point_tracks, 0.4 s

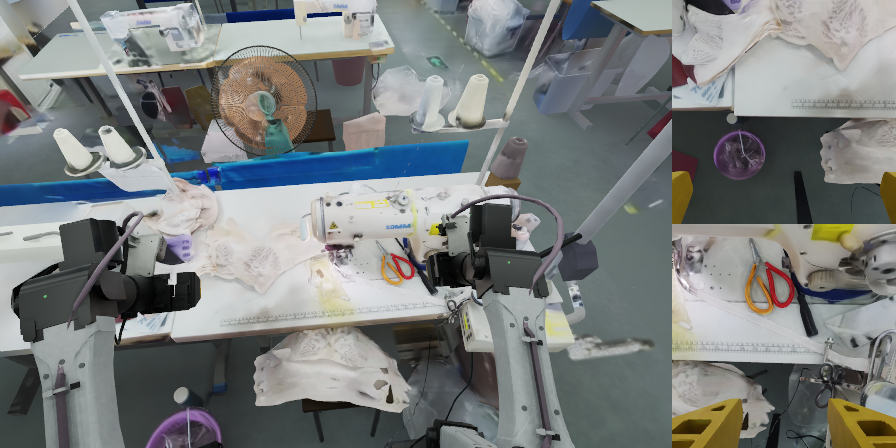R 231 90 691, -4 11 99, 99 -12 5, 43. L -320 125 616, -5 18 98, 99 -8 7, 94. Camera 871, -2 -64 -77
0: (473.7, 268.7, 0.572)
1: (432.9, 269.4, 0.690)
2: (462.4, 265.7, 0.693)
10: (124.9, 294.1, 0.498)
11: (193.6, 289.2, 0.620)
12: (129.7, 295.3, 0.612)

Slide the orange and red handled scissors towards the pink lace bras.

0: (444.5, 284.0, 0.680)
1: (411.6, 278.8, 0.795)
2: (431.2, 273.0, 0.802)
